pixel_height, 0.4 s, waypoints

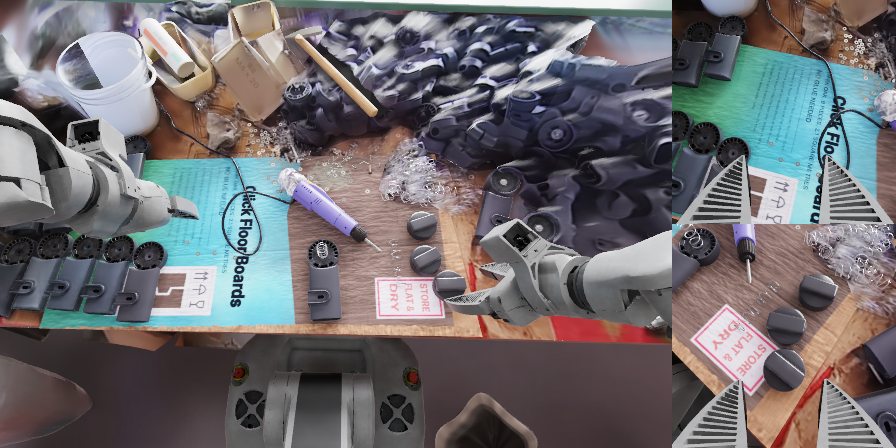R 227 620 156, -20 95 23, 76 0 65, 80. L -289 535 251, -8 95 30, 97 0 25, 79. Camera 700, -1 91 41, 100 1 0

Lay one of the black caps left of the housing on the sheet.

R453286024500501500501 L168219165500500500501
